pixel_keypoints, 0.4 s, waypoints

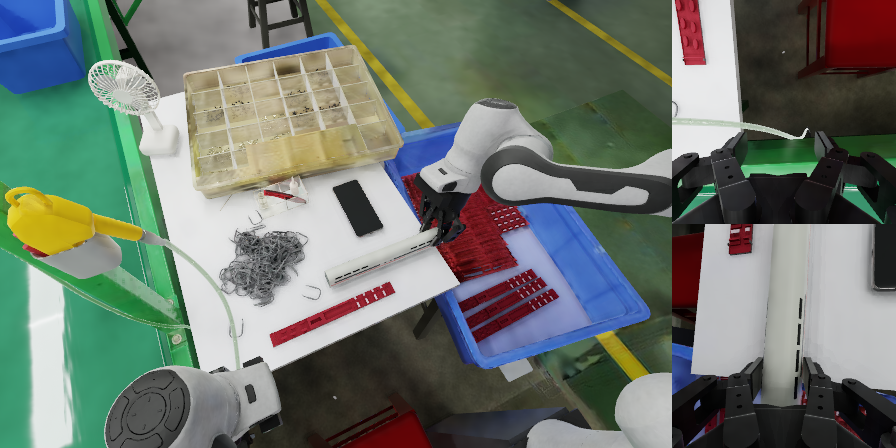R 229 27 835, -20 75 63, -42 -64 64, 34. L -159 322 578, 0 49 87, 39 80 -45, 62. Camera 774, 0 -50 -87

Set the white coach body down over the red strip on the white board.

R613459501595522517590514490 L389787505417829503402748506
